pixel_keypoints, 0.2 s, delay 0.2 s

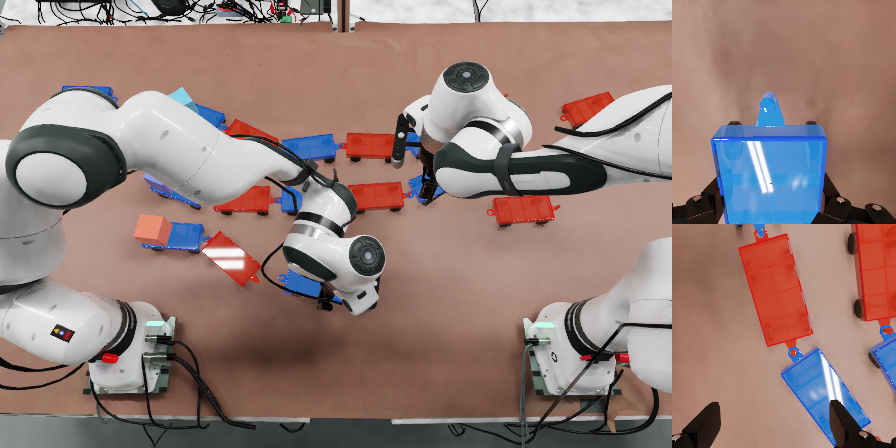R 212 -106 958, 1 34 94, 18 -92 34, 89. L -31 155 1004, -24 30 93, -19 92 -34, 72. Camera 1041, -1 -34 -94

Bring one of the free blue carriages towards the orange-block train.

R599396500586467499591402501 L502588515490614521493584507
